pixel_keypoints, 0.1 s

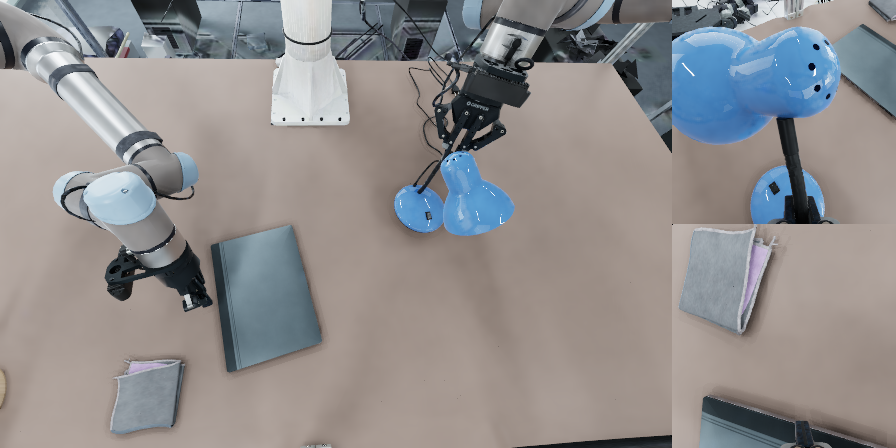R -288 172 620, 9 70 70, -37 -63 68, 0. L 226 -133 558, -21 73 65, -92 -37 13, 13. Camera 704, 5 -42 -91

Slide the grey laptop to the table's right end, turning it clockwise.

R338565495365617497366606498 L646308500608398499618403502
